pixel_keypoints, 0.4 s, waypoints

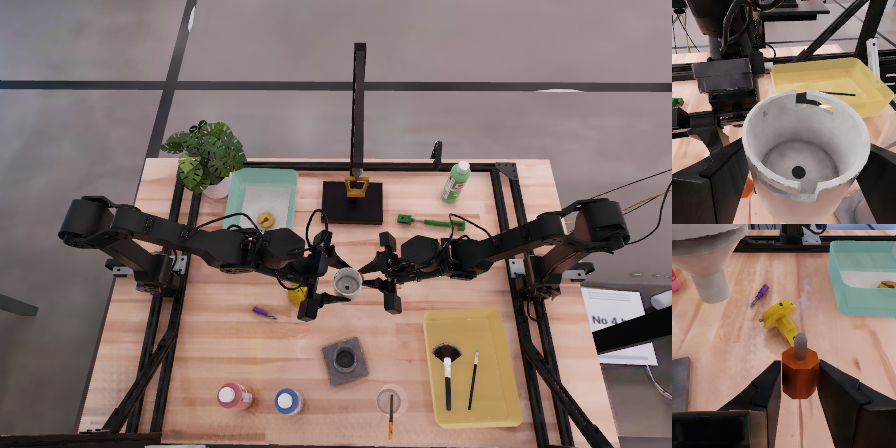R 58 124 944, -88 22 42, -2 -90 43, 20. L 23 125 836, 89 32 32, -17 89 -41, 58. Camera 1025, -1 -43 -90

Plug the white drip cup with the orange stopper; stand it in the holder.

R572571505521590496520574491 L458560499509604504513559498
